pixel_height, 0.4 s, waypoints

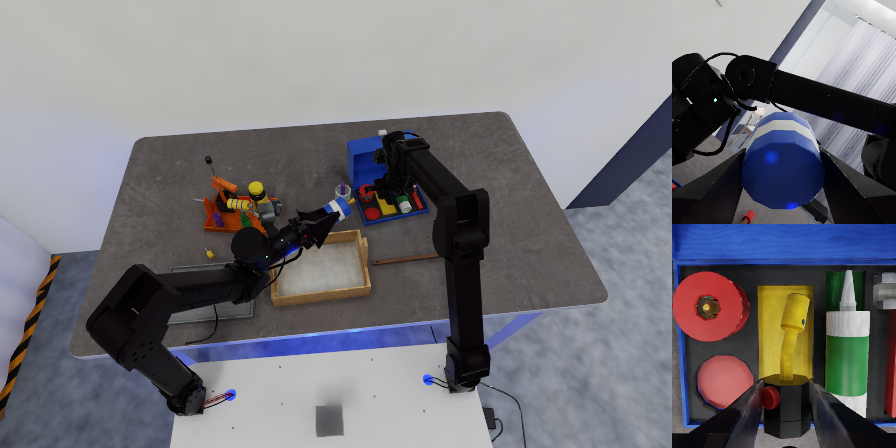R 154 817 637, -6 97 23, 97 0 24, 29. L -11 612 431, 85 -24 47, 25 -60 -76, 45. Camera 881, 0 83 55, 100 1 0

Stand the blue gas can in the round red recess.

R389200043500500500471 L332213269500500500455
